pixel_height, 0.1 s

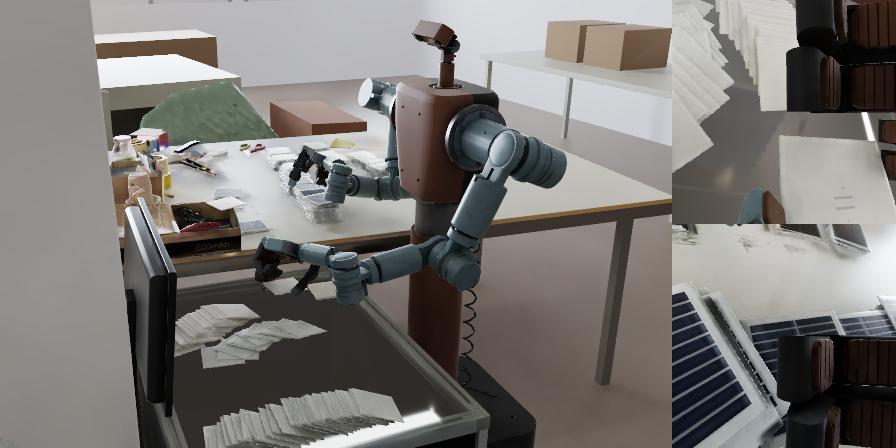R -116 682 2260, -53 83 -17, -16 -29 -94, 145, tips -79 -43 124, -125 -204 91, -100 -217 86, -14 -81 62, 5 -92 52. L -138 785 1687, -22 92 -31, -84 -2 55, 88, tips -69 64 112, -97 170 112, -71 179 110, -12 83 61, 8 92 53. Camera 838, 0 34 94, 100 0 0

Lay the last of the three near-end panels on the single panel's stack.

R300182156500500500499m500500500l500500500 L285286052500503500483i500500500m500500500r500500500l500500500
